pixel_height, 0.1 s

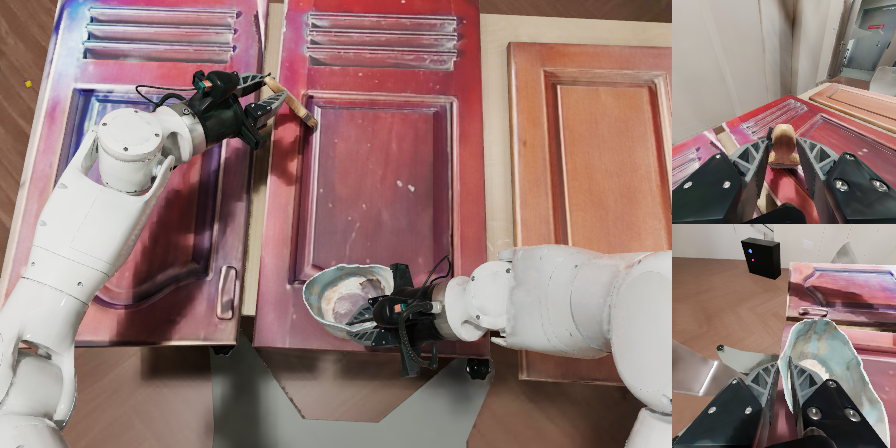R 33 875 116, -71 71 -6, -7 1 100, 8. L -95 832 468, 69 41 60, 66 -2 -75, 27. Camera 1001, 0 96 29, 100 0 0

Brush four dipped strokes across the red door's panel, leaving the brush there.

R359328126500500500496 L277090168500501499473
